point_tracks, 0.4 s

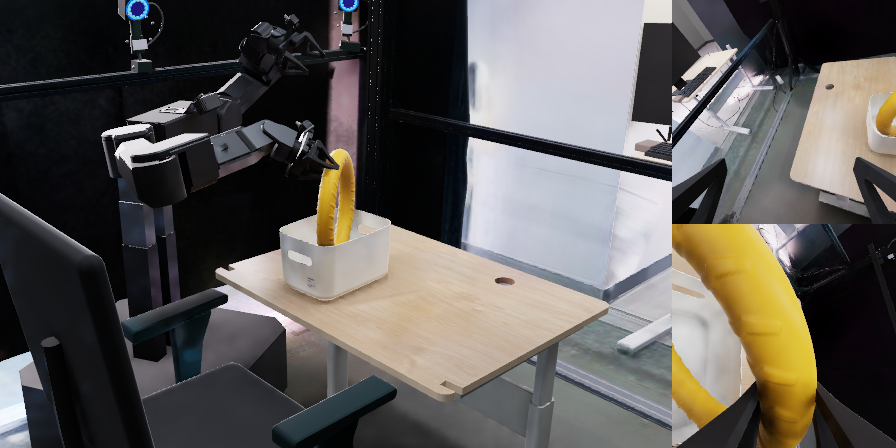R -12 -122 1795, 88 43 21, 43 -52 -74, 35. L -64 -447 2160, 86 48 -16, -45 58 -68, 99. Camera 804, 0 -94 -34
0: (284.5, 147.6, 1.771)
1: (325.9, 177.7, 1.816)
2: (336.0, 164.0, 1.775)
10: (276.1, 43.7, 2.179)
11: (302.7, 72.4, 2.119)
12: (322.7, 53.6, 2.201)

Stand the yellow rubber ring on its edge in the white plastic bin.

0: (284.4, 153.2, 1.777)
1: (328.7, 179.1, 1.809)
2: (332.4, 174.2, 1.794)
10: (276.1, 43.7, 2.179)
11: (302.7, 72.4, 2.120)
12: (322.7, 53.6, 2.201)
